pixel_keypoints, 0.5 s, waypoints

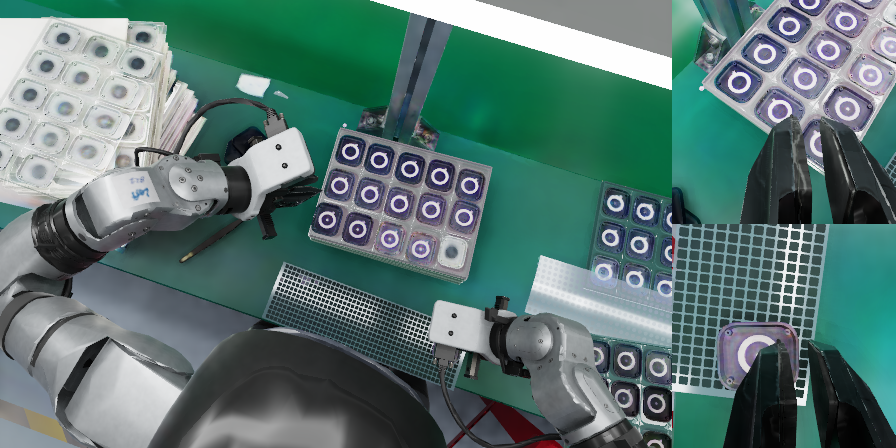R 153 143 683, -41 11 91, 23 -95 21, 11. L -29 -45 603, 71 -9 70, 33 92 -21, 10. Camera 720, 0 -22 -98

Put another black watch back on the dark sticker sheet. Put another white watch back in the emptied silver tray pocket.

R685649458615654465618624464 L276456437382427452369401449
